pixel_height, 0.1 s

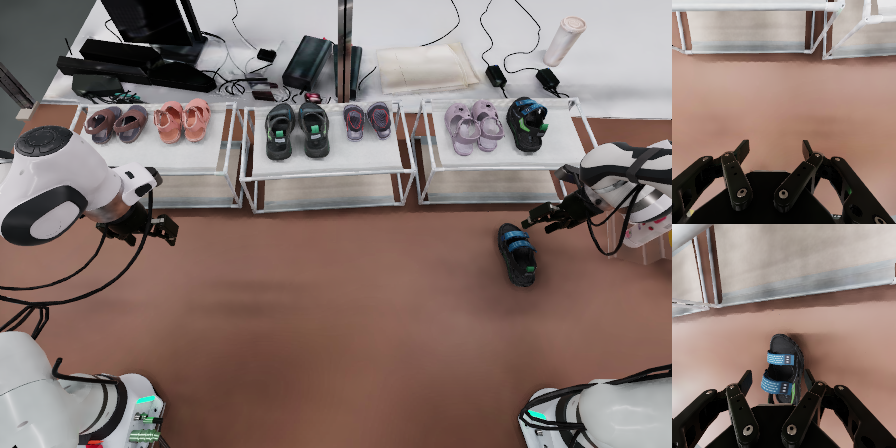R 550 906 449, -40 92 0, 92 40 2, 84. L -422 760 342, 0 100 0, 100 0 1, 83. Camera 1012, 0 89 46, 100 0 0

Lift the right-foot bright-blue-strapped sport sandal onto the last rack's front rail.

R534245124500501460501 L154242253500500500501
